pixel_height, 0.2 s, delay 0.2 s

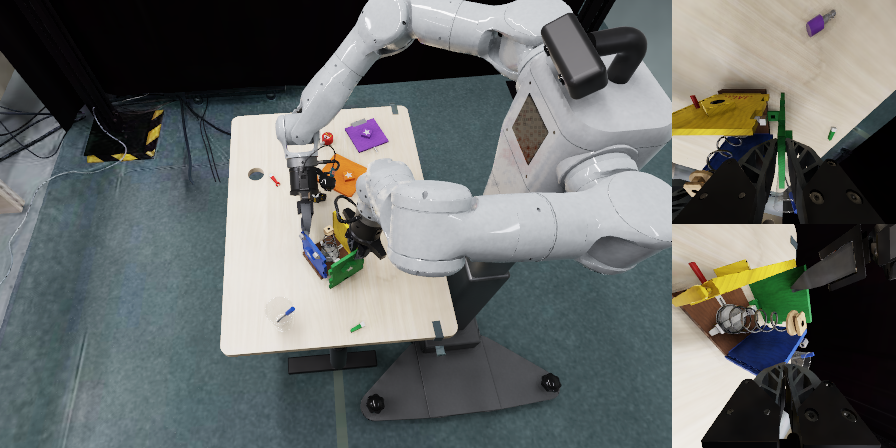R -81 932 524, 7 57 -82, 6 -82 -57, 0. L 39 952 467, -21 97 -14, 56 0 -83, 8. Camera 1071, 0 86 50, 100 0 0

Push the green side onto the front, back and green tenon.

R306231137501500500500 L353254117500500500492
